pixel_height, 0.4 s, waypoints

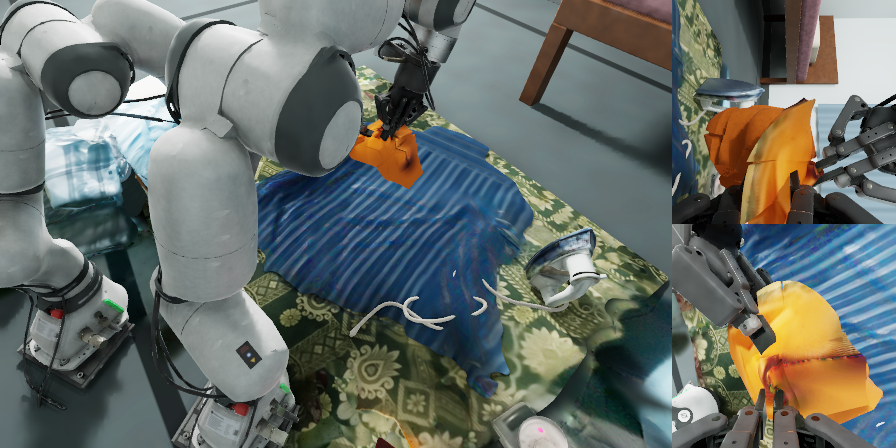R 114 522 672, -32 93 -20, 86 38 36, 9. L 82 565 706, 86 2 -50, 2 -100 -1, 31. Camera 881, 0 78 63, 100 0 0

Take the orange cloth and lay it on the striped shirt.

R386134362500500500536 L372145306501500502469
